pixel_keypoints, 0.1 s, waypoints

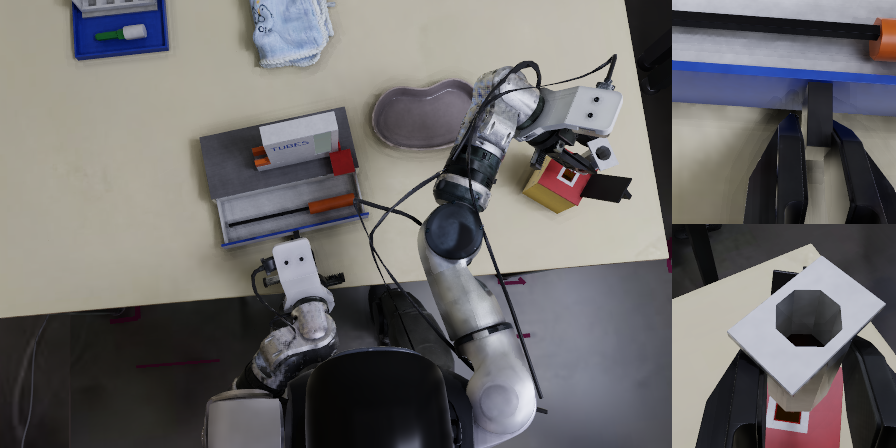R 333 -86 774, 82 43 37, -41 90 -16, 26. L -57 30 901, -18 -68 71, 98 -21 4, 9. Camera 921, 0 -15 -99

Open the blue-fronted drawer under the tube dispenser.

R687333499754389497749409502 L474621500469528500457532500
